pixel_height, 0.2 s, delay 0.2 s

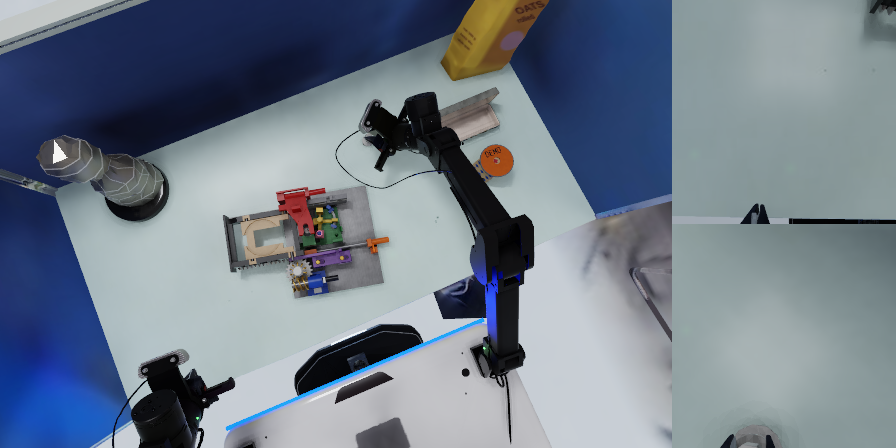R 82 928 360, -64 71 29, 43 2 90, 13. L -265 775 -165, -17 88 44, 93 0 36, 0. Camera 968, 0 99 15, 100 0 0

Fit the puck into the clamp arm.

R370133066500500500487 L194375194500500500500
